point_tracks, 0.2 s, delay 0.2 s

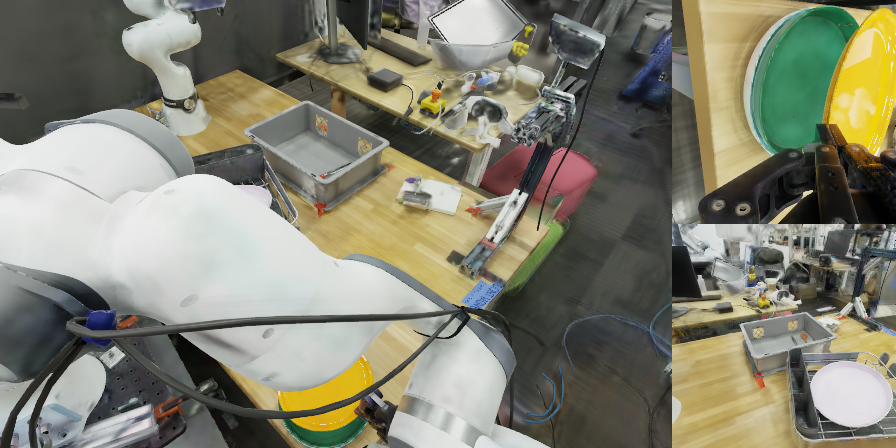R 47 322 675, -48 18 86, -54 -84 -12, 4. Camera 822, 0 -70 -71
0: (407.9, 429.7, 0.572)
1: (366.7, 416.7, 0.676)
2: (359.4, 405.9, 0.674)

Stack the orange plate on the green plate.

0: (403.4, 446.5, 0.599)
1: (362.5, 424.7, 0.704)
2: (357.4, 415.8, 0.700)
